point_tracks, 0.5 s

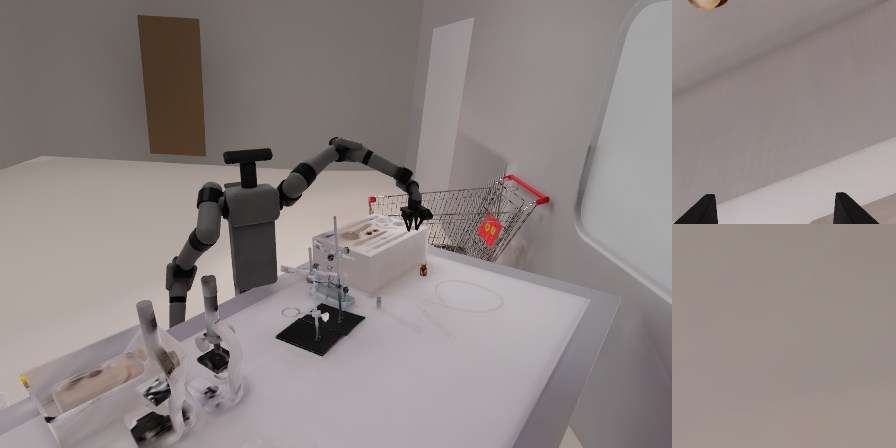R -599 684 1605, 4 97 -26, -66 -17 -73, 89. L 327 18 1877, -1 94 35, -92 13 -38, 37. Base. Camera 874, 0 -94 -34
0: (173.5, 376.9, 1.635)
1: (185.4, 409.5, 1.645)
2: (157.3, 413.9, 1.565)
10: (414.8, 201.4, 1.835)
11: (406.9, 229.2, 1.867)
12: (418.3, 227.4, 1.888)
base: (0.000, 0.000, 0.000)

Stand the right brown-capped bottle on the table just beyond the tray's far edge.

0: (173.5, 376.9, 1.636)
1: (185.3, 409.5, 1.645)
2: (157.3, 413.9, 1.565)
10: (383.3, 198.8, 1.872)
11: (375.5, 225.7, 1.906)
12: (387.9, 224.8, 1.920)
